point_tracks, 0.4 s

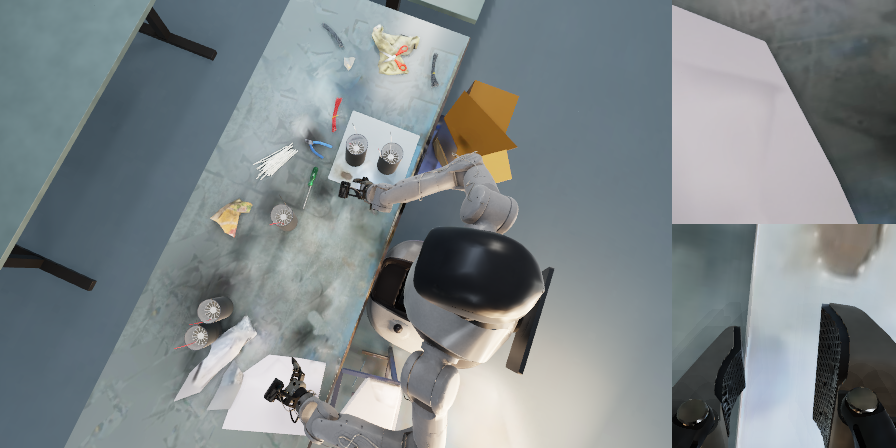R 93 -172 1450, -38 -29 88, 19 -95 -23, 29. L -201 556 1205, -63 -31 71, 55 -83 13, 120. Camera 1424, -1 -16 -99
0: (369.3, 191.0, 1.345)
1: (355.6, 191.0, 1.456)
2: (357.9, 180.3, 1.444)
10: (299.9, 395.2, 1.120)
11: (292.6, 356.6, 1.214)
12: (271.3, 389.9, 1.196)

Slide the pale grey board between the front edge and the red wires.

0: (370.6, 186.4, 1.348)
1: (357.3, 185.6, 1.459)
2: (359.6, 175.6, 1.447)
10: (299.9, 395.1, 1.120)
11: (292.6, 356.5, 1.214)
12: (271.3, 389.9, 1.196)
